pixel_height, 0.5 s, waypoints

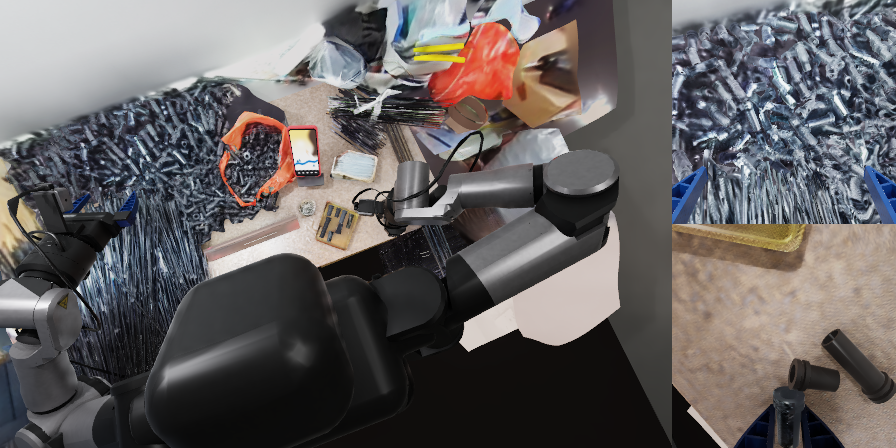R 160 858 149, 0 100 0, 15 0 99, 15. L -520 643 161, -5 59 81, 100 0 6, 102. Camera 875, -1 99 16, 100 1 0

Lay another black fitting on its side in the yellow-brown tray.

R392219034500500500487 L111199232500500500501
